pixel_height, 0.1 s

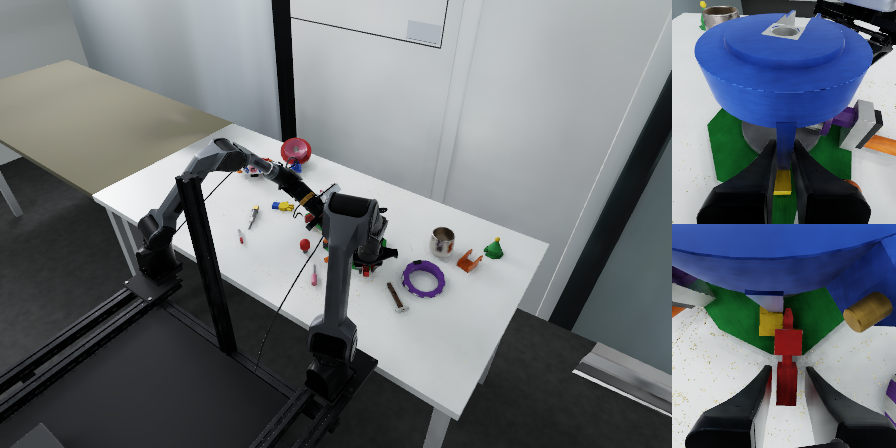R 93 916 921, 0 97 26, 100 -2 5, 26. L 21 899 1073, 73 49 -49, -55 -1 -83, 12. Camera 948, 0 63 77, 100 -1 0

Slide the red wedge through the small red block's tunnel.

R367268037498500501501 L341229047501500501488
